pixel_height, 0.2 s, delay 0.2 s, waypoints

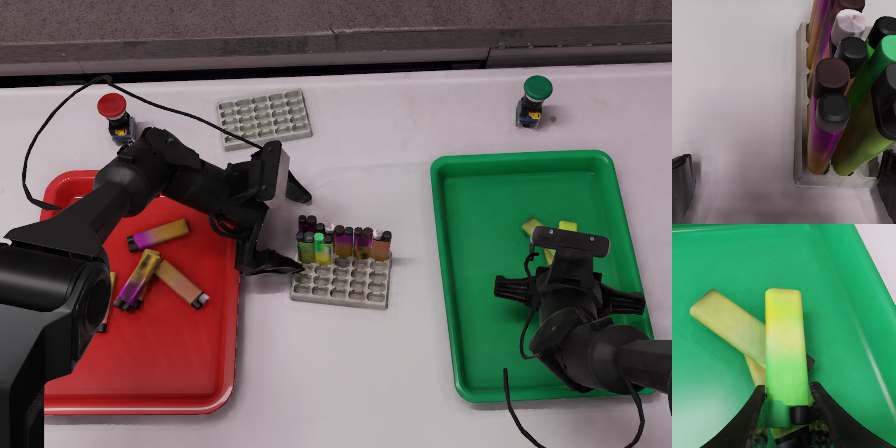R 279 834 335, 25 70 67, 97 -15 -21, 22. L -51 851 396, 71 70 -8, -7 -4 -100, 99. Camera 871, 0 90 43, 100 0 0

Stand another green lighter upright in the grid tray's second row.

R567270043500499500492 L295233017500502502501
